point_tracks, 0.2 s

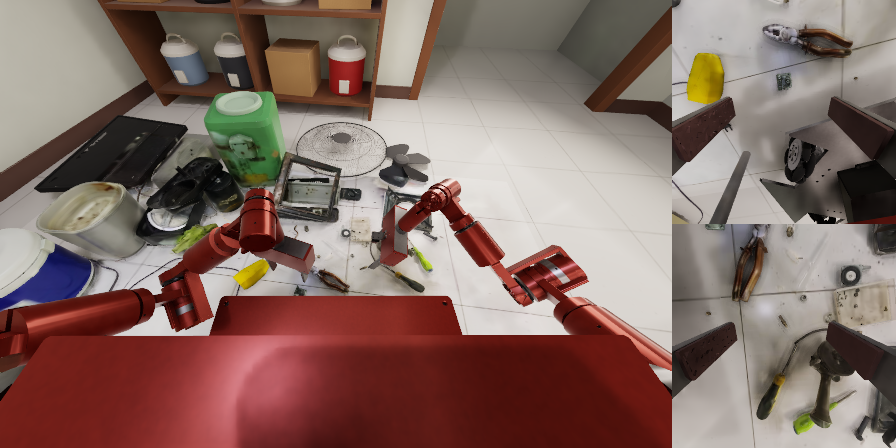R 129 100 732, -31 51 80, 18 -80 58, 94. L -135 139 621, 0 59 81, 94 29 -21, 94. Base. Camera 786, 0 -59 -81
0: (392.0, 236.9, 0.635)
1: (372.4, 268.4, 0.699)
2: (375.2, 239.2, 0.764)
10: (280.9, 251.8, 0.524)
11: (307.2, 278.4, 0.609)
12: (272.2, 265.4, 0.633)
base: (0.000, 0.000, 0.000)

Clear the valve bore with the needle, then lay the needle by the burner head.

0: (392.0, 237.3, 0.637)
1: (372.4, 268.7, 0.700)
2: (375.3, 239.5, 0.766)
10: (281.1, 252.2, 0.525)
11: (307.5, 278.8, 0.610)
12: (272.5, 265.8, 0.634)
